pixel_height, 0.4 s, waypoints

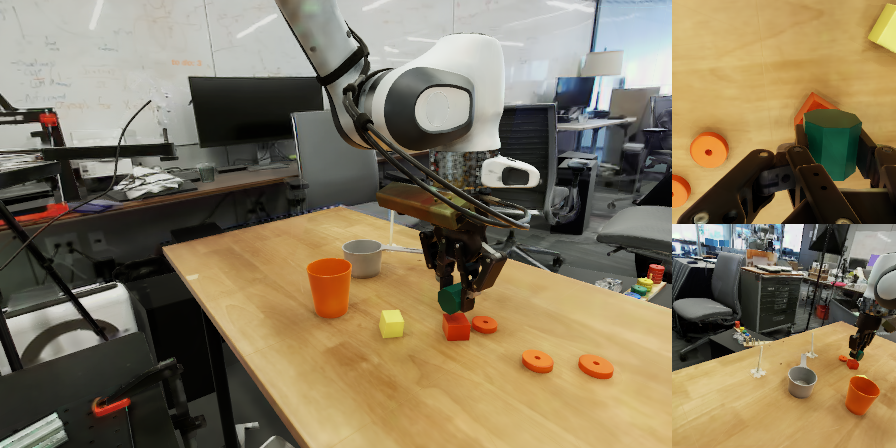R 163 274 482, 0 100 -1, -49 1 87, 38. Camera 337, -2 30 95, 100 5 0

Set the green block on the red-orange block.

R458306049500500500463
